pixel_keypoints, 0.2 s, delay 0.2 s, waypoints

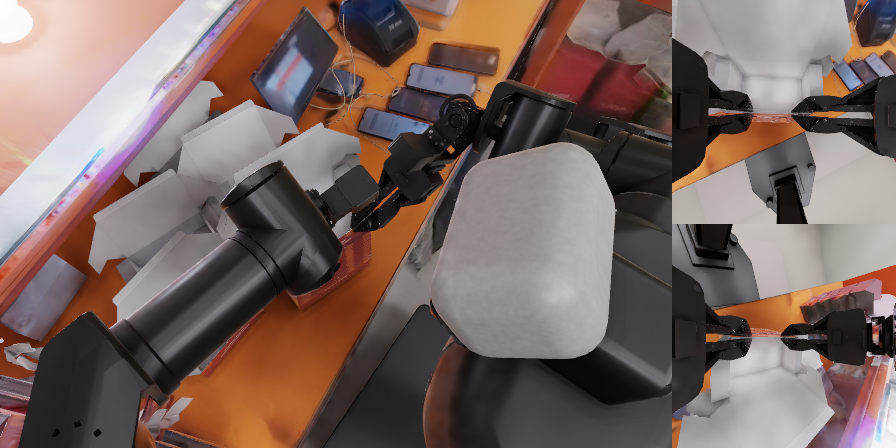R 37 3 885, -62 60 51, -58 -78 22, 2. L -42 56 865, 8 21 97, 59 78 -22, 2. Camera 1032, 0 -40 -92

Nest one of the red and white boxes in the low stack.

R568448527524519525518508524 L466542530480564526474553525
